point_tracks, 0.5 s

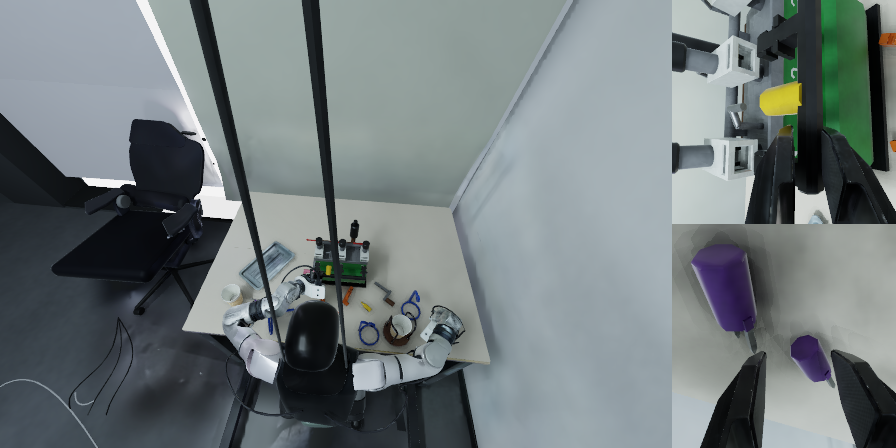R 400 384 985, 25 42 87, -69 -55 47, 37. L -53 191 942, 61 -20 77, -6 95 30, 14. Camera 1026, 2 -63 -77
0: (442.4, 319.7, 0.880)
1: (445.4, 328.1, 0.971)
2: (432.6, 317.3, 0.998)
10: (298.4, 288.2, 0.850)
11: (321.6, 279.4, 0.947)
12: (322.0, 271.3, 0.937)

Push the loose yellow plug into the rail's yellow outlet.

0: (449.3, 319.4, 0.801)
1: (440.4, 322.3, 0.911)
2: (430.7, 308.4, 0.923)
10: (298.4, 288.2, 0.850)
11: (321.7, 277.8, 0.945)
12: (321.9, 273.0, 0.939)
